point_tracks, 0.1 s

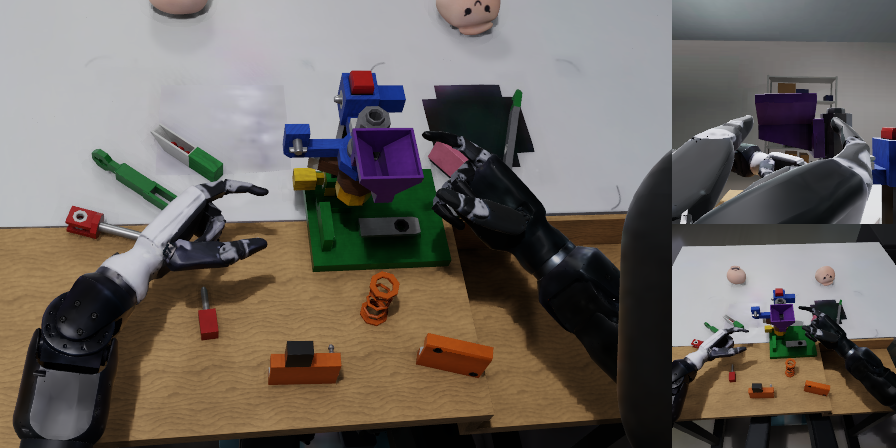R 107 -56 793, -81 -20 -55, -13 -86 49, 63, tips -3 85 171, -6 164 185, -16 93 120, -33 96 122, -55 97 120. L -85 -3 849, 97 11 20, 1 -90 44, 51, tips -1 103 160, -1 177 166, 8 104 106, 27 105 107, 46 109 110. Camera 849, 13 -54 -83
0: (521.0, 194.9, 0.859)
1: (449.1, 203.7, 0.772)
2: (433.3, 136.2, 0.813)
3: (-0.003, 0.085, 0.171)
4: (-0.006, 0.164, 0.185)
5: (-0.016, 0.093, 0.120)
6: (-0.033, 0.096, 0.122)
7: (-0.055, 0.097, 0.120)
10: (145.4, 208.7, 0.826)
11: (260.1, 192.4, 0.865)
12: (256.4, 251.2, 0.833)
13: (-0.001, 0.103, 0.160)
14: (-0.001, 0.177, 0.166)
15: (0.008, 0.104, 0.106)
16: (0.027, 0.105, 0.107)
17: (0.046, 0.109, 0.110)

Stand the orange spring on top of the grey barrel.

0: (552.0, 193.4, 0.862)
1: (474.3, 205.8, 0.783)
2: (461.7, 132.8, 0.826)
10: (181.7, 212.3, 0.833)
11: (295.2, 204.3, 0.874)
12: (286.8, 266.5, 0.837)
14: (-0.001, 0.176, 0.166)
